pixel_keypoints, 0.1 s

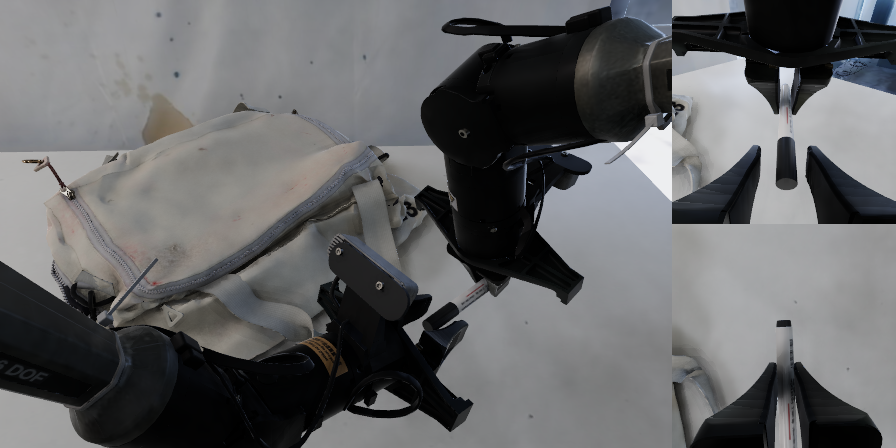R 157 53 464, 28 60 75, 62 49 -62, 12. L 94 89 432, 76 -17 63, 62 49 -62, 35. Camera 449, -1 -78 -63

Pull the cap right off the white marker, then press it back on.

R657464521650566511667581528 L471745461601700462554636472
